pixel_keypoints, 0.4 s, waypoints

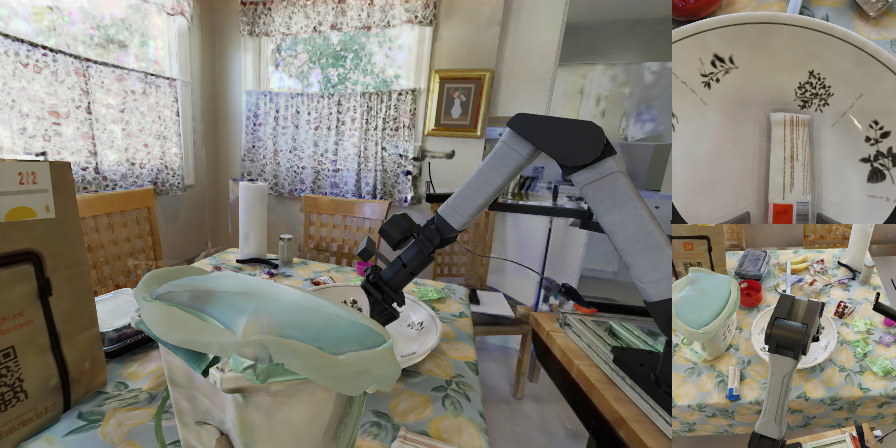R 87 216 716, -67 70 25, 15 -20 97, 56. Camera 405, 5 -97 -22

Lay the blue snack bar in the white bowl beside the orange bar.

R579578495538643501539620492
